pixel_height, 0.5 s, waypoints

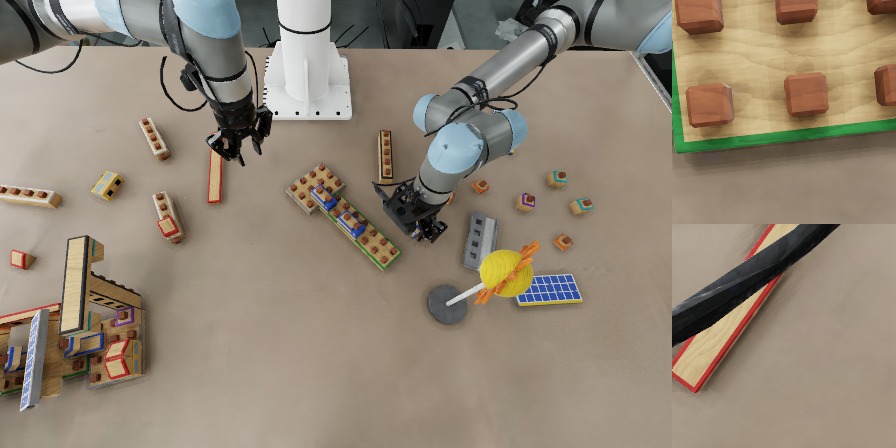R -159 545 423, 0 100 0, 73 0 68, 43. L 220 694 332, 0 100 0, -60 0 80, 82. Camera 697, 5 90 43, 100 -5 0

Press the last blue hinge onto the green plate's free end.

R249155151501499500499 L411225011499499501499
